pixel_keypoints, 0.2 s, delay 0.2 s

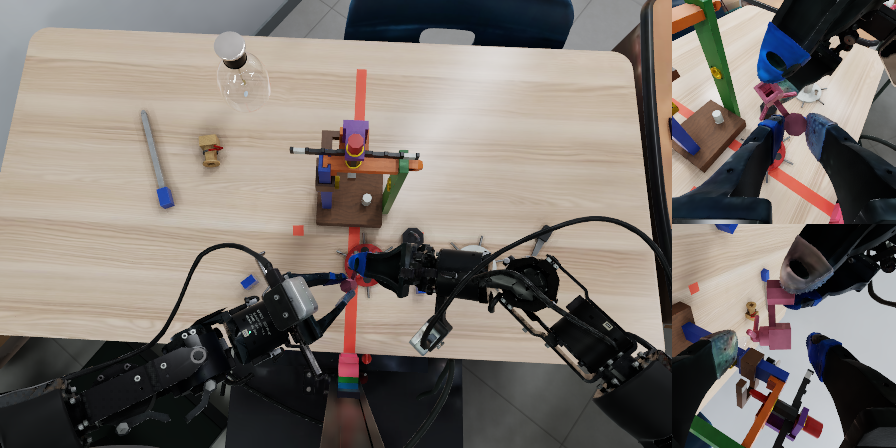R 35 50 557, -90 -8 42, -42 -5 -91, 52. L 13 80 551, 84 -35 41, 47 85 -25, 16. Camera 762, 0 -22 -98

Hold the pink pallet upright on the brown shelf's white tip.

R617573505526555464521556549 L425655500514602503506582495
